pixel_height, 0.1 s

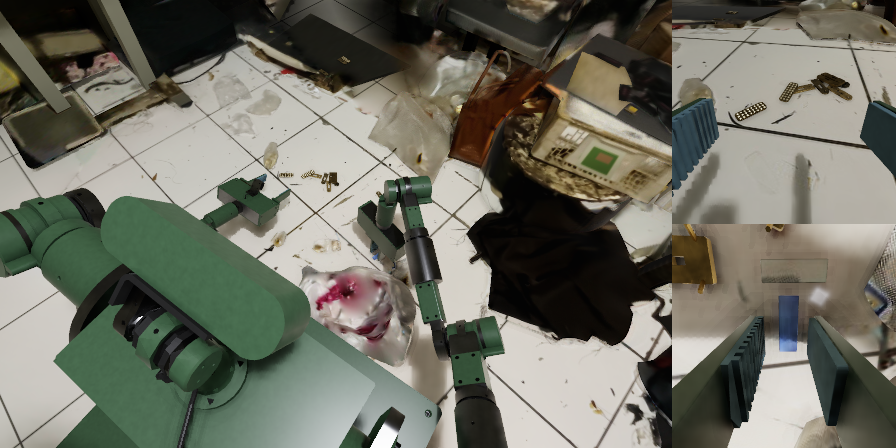R 121 950 494, 0 100 -1, 58 -1 -81, 26. L -179 882 678, 53 39 76, 81 2 -58, 86. Camera 974, 0 85 53, 100 0 0

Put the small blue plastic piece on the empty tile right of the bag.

R378252021500499499501 L275186092
